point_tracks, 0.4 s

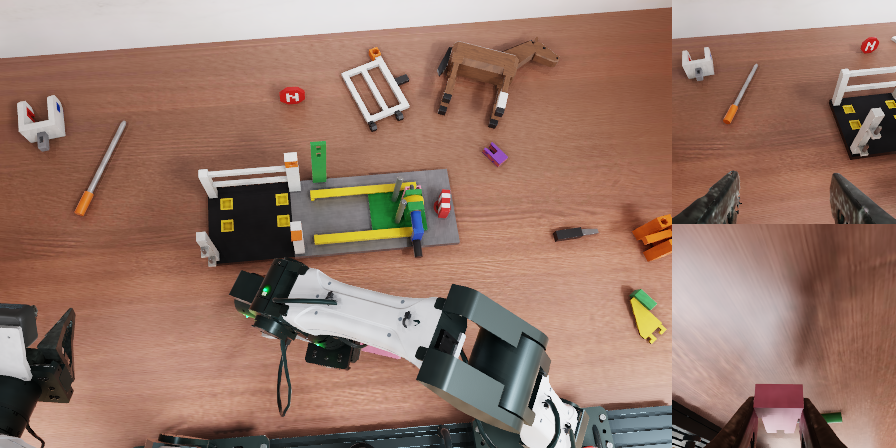R 30 178 843, 38 38 84, 21 -92 32, 19. L -336 110 650, 5 -69 72, 100 6 -1, 40. Camera 910, 1 -33 -94
0: (323.8, 323.7, 0.742)
1: (352.8, 354.3, 0.837)
2: (358.0, 328.7, 0.849)
10: (-1.0, 414.2, 0.564)
11: (74.4, 319.7, 0.650)
12: (23.3, 316.3, 0.650)

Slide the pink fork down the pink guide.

0: (376.9, 302.6, 0.681)
1: (380.8, 323.9, 0.791)
2: (387.2, 306.8, 0.797)
10: (-1.1, 414.1, 0.564)
11: (74.4, 319.5, 0.650)
12: (23.4, 316.1, 0.650)
